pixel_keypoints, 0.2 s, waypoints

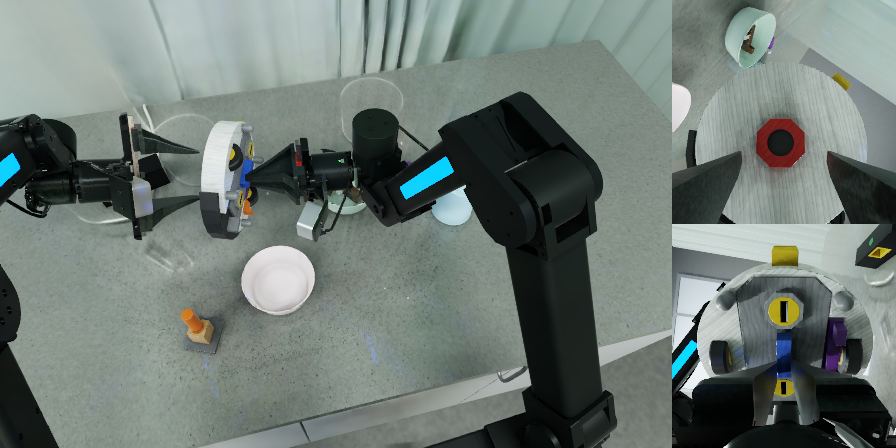R -120 -66 629, -99 10 -5, 0 39 92, 12. L -207 -70 618, 91 -10 40, 7 -92 -38, 66. Camera 713, 1 -52 -85

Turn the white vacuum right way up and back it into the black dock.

R499420500418428509419437492 L273437516363383508367471516
